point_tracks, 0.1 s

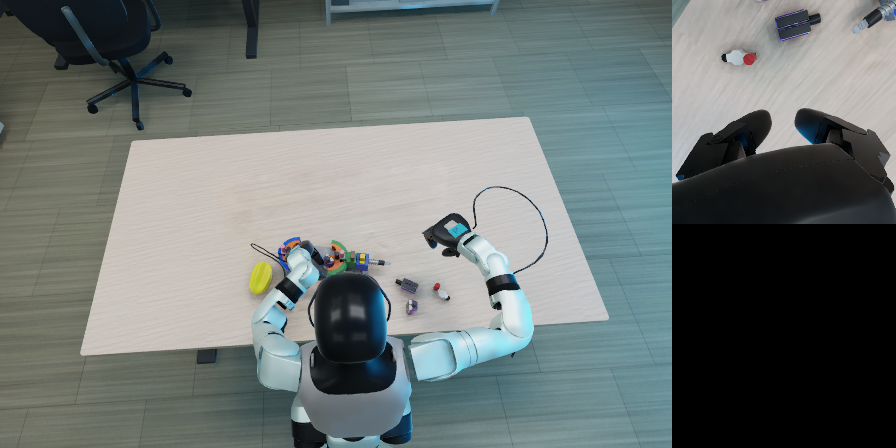R 273 66 1016, 2 48 88, -75 -58 33, 20, tips -11 68 125, -10 95 123, -47 42 56. L -42 132 1120, 60 59 53, -14 -58 80, 53, tips 14 48 128, 15 111 132, 46 40 54. Camera 1105, -2 -47 -88
0: (450.5, 227.4, 0.911)
1: (445.7, 253.3, 1.010)
2: (433.0, 244.3, 1.023)
3: (-0.011, 0.068, 0.125)
4: (-0.010, 0.095, 0.123)
5: (-0.047, 0.042, 0.056)
10: (294.4, 246.3, 1.056)
11: (320.2, 261.1, 1.150)
12: (323.1, 278.1, 1.091)
13: (0.014, 0.048, 0.128)
14: (0.015, 0.111, 0.132)
15: (0.046, 0.040, 0.054)

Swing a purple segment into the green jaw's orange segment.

0: (450.5, 227.5, 0.911)
1: (446.4, 254.0, 1.009)
2: (432.2, 243.7, 1.024)
3: (-0.011, 0.069, 0.125)
4: (-0.009, 0.095, 0.123)
5: (-0.047, 0.042, 0.055)
10: (297.1, 248.2, 1.052)
11: (323.0, 262.5, 1.147)
12: (325.4, 281.5, 1.083)
13: (0.013, 0.049, 0.128)
